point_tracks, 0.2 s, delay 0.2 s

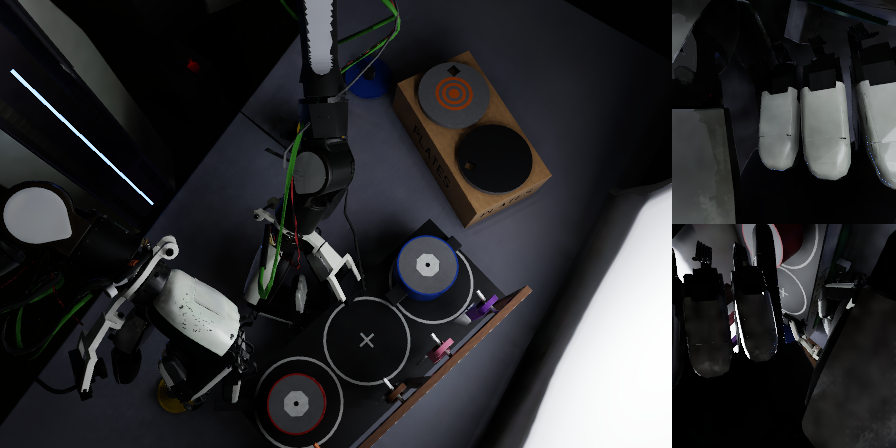R -175 181 613, -19 47 86, -97 -22 -9, 90, tips 39 129 71, 43 10 79, 22 74 7, 36 73 -8, 46 74 -26. L -20 120 816, 38 24 90, -80 56 19, 0, tips 46 -81 61, 45 -55 64, 24 -71 8, 36 -69 -6, 50 -67 -21. Camera 833, 0 -28 -96
0: (170.8, 358.2, 0.509)
1: (227.0, 396.3, 0.618)
2: (128.3, 377.3, 0.607)
3: (0.039, 0.129, 0.071)
4: (0.043, 0.010, 0.079)
5: (0.022, 0.074, 0.007)
6: (0.036, 0.073, -0.008)
7: (0.046, 0.074, -0.026)
10: (284.9, 295.3, 0.709)
11: (316.9, 308.5, 0.818)
12: (327.7, 301.3, 0.814)
13: (0.046, -0.081, 0.061)
14: (0.045, -0.055, 0.064)
15: (0.024, -0.071, 0.008)
16: (0.036, -0.069, -0.006)
17: (0.050, -0.067, -0.021)

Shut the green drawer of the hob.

0: (170.8, 358.2, 0.509)
1: (229.3, 396.8, 0.618)
2: (126.0, 376.9, 0.607)
3: (0.040, 0.129, 0.071)
10: (283.7, 295.0, 0.708)
11: (315.8, 308.2, 0.817)
12: (326.6, 301.0, 0.814)
